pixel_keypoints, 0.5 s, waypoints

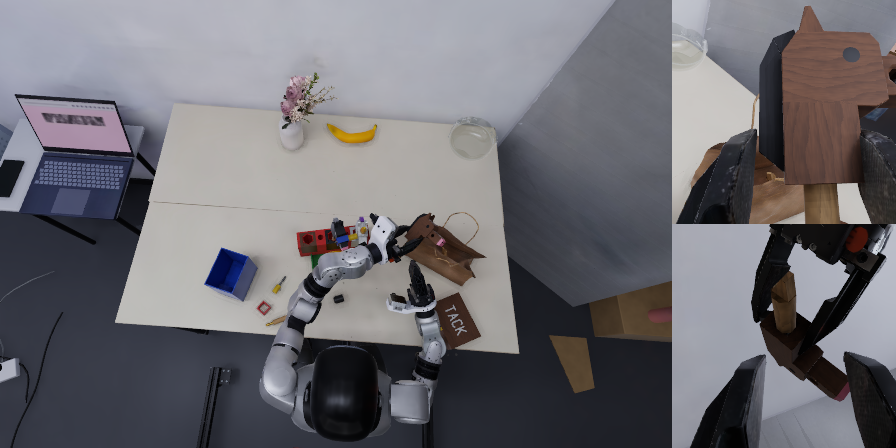R 193 106 894, -27 -92 -27, -1 28 -96, 38. L 188 23 878, 86 -38 33, 50 59 -63, 43. Camera 1124, 1 -35 -93

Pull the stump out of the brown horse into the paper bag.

R587620500573550508574566501 L536535497580507504575500474
